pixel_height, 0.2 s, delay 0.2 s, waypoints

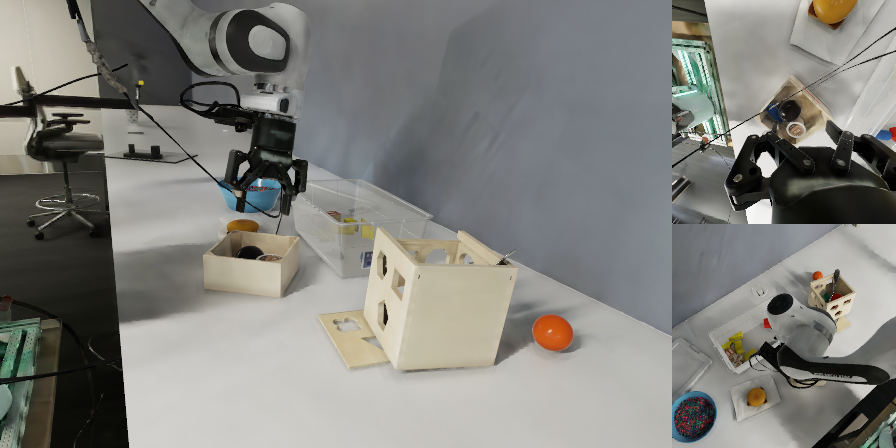R -117 243 786, -9 98 -18, 83 18 53, 83. Camera 356, 2 31 95, 100 -5 0

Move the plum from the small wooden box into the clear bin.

R260215117500509501501
